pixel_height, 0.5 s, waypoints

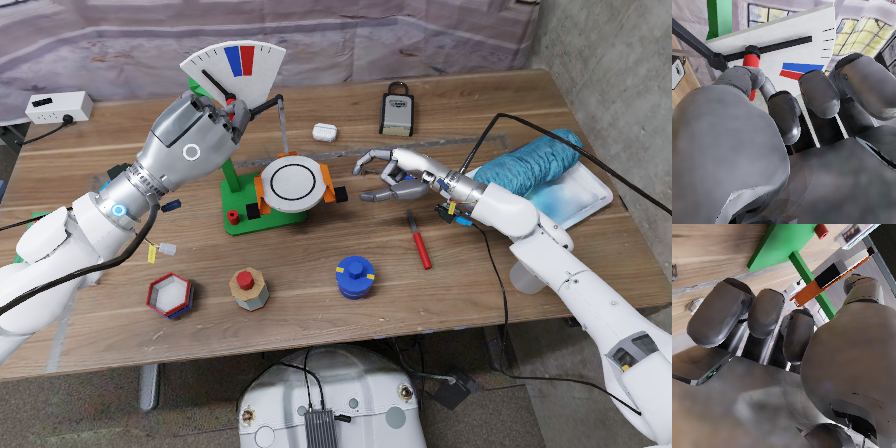R 52 635 459, -88 42 -20, 23 1 -97, 46, tips -48 -137 237, -46 -193 238, -14 -136 142, 7 -136 145, 23 -142 130. L -158 428 442, 6 28 96, 68 -72 17, 0, tips -29 161 222, -31 168 225, -12 139 144, 10 141 147, 28 145 133. Camera 788, 0 86 50, 100 0 0

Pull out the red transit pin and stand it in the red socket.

R362185153500500500501t500500500i500501500m500500500 L229112360500500500504t498495503i499503502
